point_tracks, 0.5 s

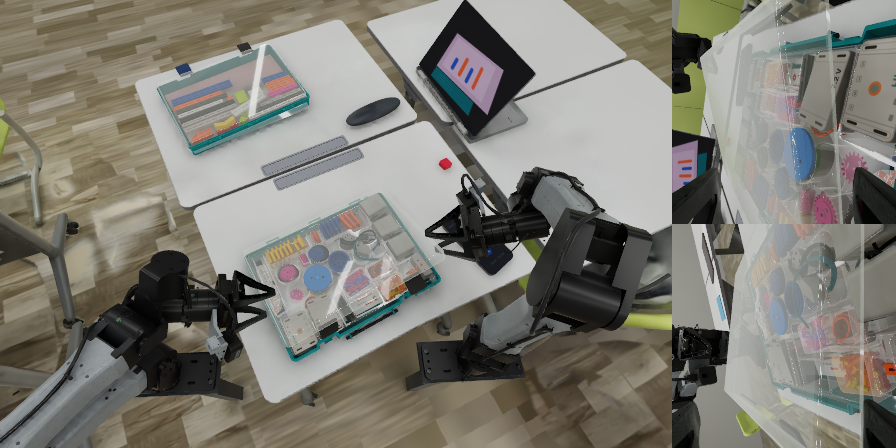R 201 31 756, -90 19 39, 43 43 80, 80. L -137 151 717, 90 7 42, -33 73 59, 66. Camera 830, 1 -46 -89
0: (501.8, 228.8, 0.710)
1: (431.5, 229.4, 0.717)
2: (442.4, 249.1, 0.796)
10: (196.0, 305.3, 0.666)
11: (258.7, 317.4, 0.742)
12: (268.6, 289.5, 0.691)

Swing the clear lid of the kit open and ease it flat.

0: (513.5, 226.9, 0.707)
1: (442.3, 222.3, 0.719)
2: (452.3, 244.5, 0.796)
10: (210.3, 294.8, 0.665)
11: (272.7, 306.7, 0.737)
12: (280.8, 276.0, 0.698)
